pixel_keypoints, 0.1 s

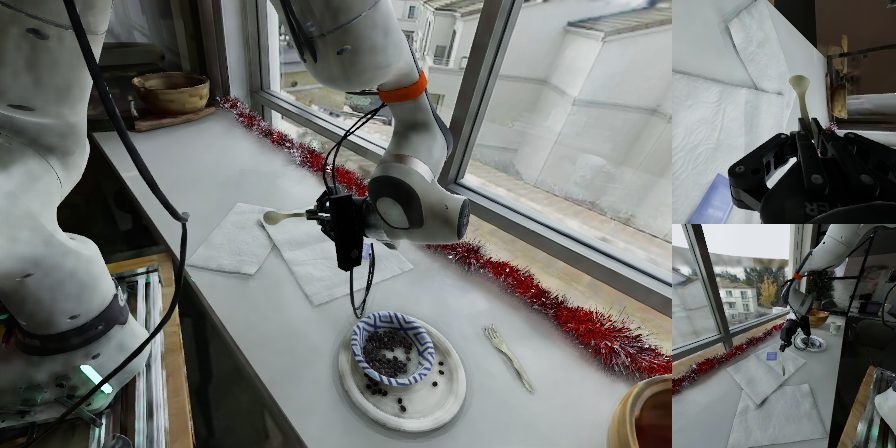R -53 -22 751, -75 -4 66, -15 -96 -23, 11. Camera 558, 8 -80 -59

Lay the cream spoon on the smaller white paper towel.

R498482496464483506461471505
